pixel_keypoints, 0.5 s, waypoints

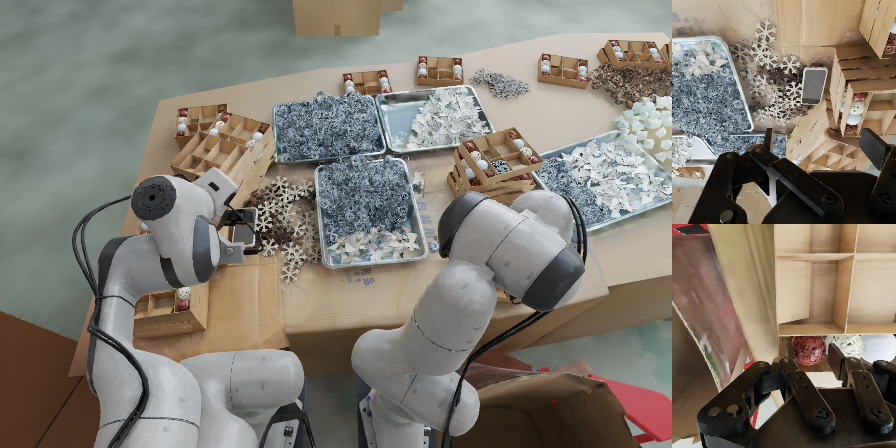R 549 196 1173, 3 52 85, 15 -85 51, 39. L -256 -4 907, 3 10 99, -100 6 3, 88. Camera 1142, -2 -54 -84

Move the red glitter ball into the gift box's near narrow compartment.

R694574505679603513678594496
